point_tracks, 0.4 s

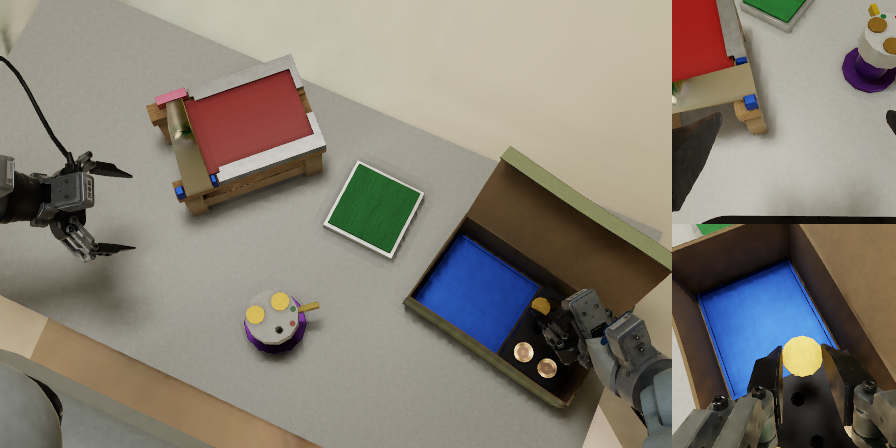R 299 120 1243, -35 -30 89, 84 -53 15, 27. L -279 -16 1185, 71 10 70, 10 97 -24, 101. Camera 1380, 0 -24 -97
0: (594.0, 342.5, 1.137)
1: (529.9, 315.9, 1.240)
2: (556.0, 298.3, 1.247)
10: (51.4, 202.2, 1.101)
11: (135.2, 255.1, 1.170)
12: (131.4, 170.7, 1.199)

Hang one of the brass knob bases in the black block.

0: (612.3, 340.1, 1.169)
1: (556.8, 308.5, 1.275)
2: (567.7, 301.3, 1.277)
10: (51.4, 202.3, 1.101)
11: (135.2, 255.4, 1.170)
12: (131.3, 170.5, 1.199)
